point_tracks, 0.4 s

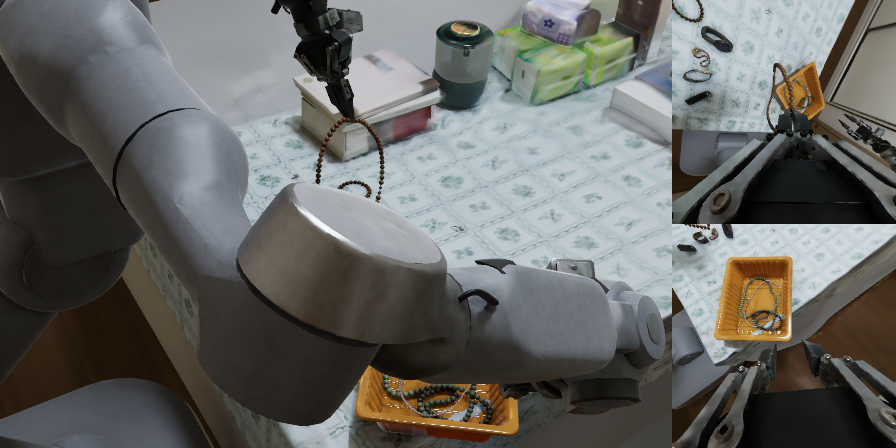R 225 198 998, 0 35 94, 100 0 -1, 40. L 19 -155 1216, 35 88 31, 69 -2 -72, 5. Camera 957, 0 -77 -63
0: (551.3, 373.2, 0.886)
1: (501.9, 392.3, 0.998)
2: (553.1, 392.5, 0.998)
10: (318.9, 36.5, 1.179)
11: (355.2, 115.0, 1.207)
12: (343.0, 117.0, 1.225)

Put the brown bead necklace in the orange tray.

0: (551.3, 373.0, 0.886)
1: (501.8, 392.3, 0.998)
2: (553.2, 392.4, 0.998)
10: (359.6, 69.2, 1.109)
11: (396.9, 151.9, 1.135)
12: (385.7, 153.9, 1.149)
